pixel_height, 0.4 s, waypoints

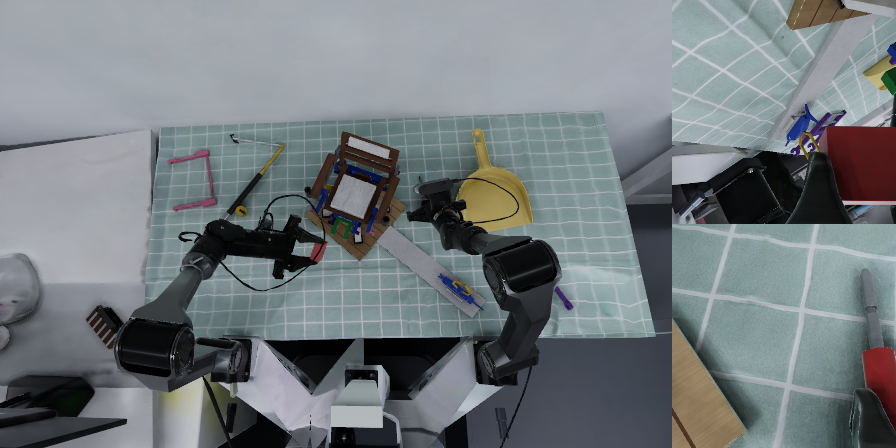R 175 1047 390, -14 75 64, 98 -1 21, 13. L -107 911 226, 79 61 4, 35 -50 80, 45. Camera 1062, -6 95 30, 100 6 0

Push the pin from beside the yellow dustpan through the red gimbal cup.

R429199017501501501487 L314250152500500500455
